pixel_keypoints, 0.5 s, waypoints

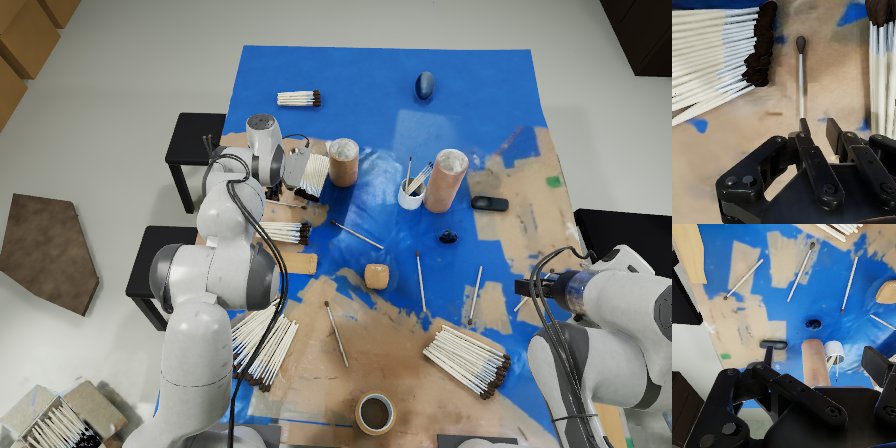R 419 123 799, 4 4 100, -100 -1 4, 88. L -190 -94 1279, -1 47 88, -26 85 -46, 24. Camera 1140, 0 -49 -87

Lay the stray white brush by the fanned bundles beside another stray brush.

L437426524441465522444453519
